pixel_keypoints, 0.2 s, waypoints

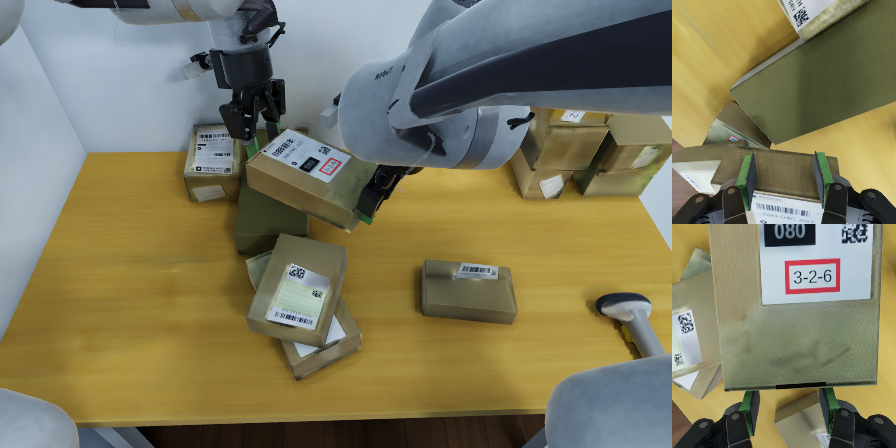R 60 -32 731, -23 53 81, 52 -64 56, 56. L -123 -135 810, 10 82 56, 49 -53 69, 55. Camera 716, 1 -65 -76

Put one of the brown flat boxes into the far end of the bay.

R525386466488479479515438473 L405285476432382472403404476
